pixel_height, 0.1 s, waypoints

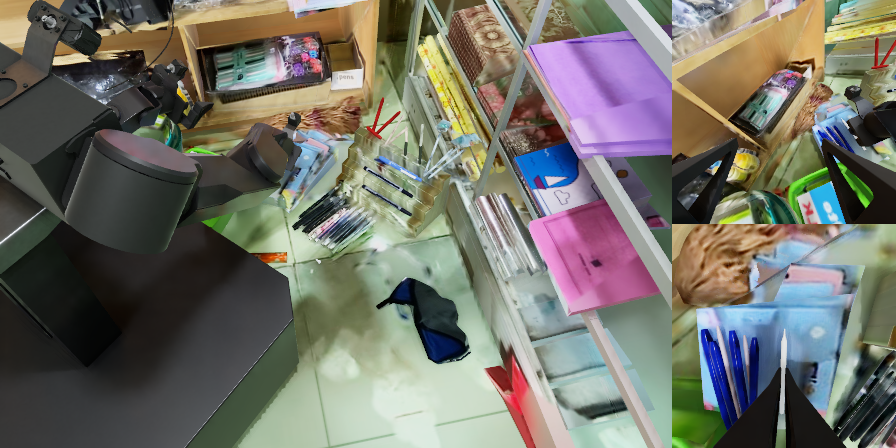R -131 1104 980, 11 92 38, 90 8 -44, 4. L -328 890 1013, 54 39 75, 69 30 -66, 99. Camera 1181, 0 81 58, 100 0 0

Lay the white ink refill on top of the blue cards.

R285164075500500500496
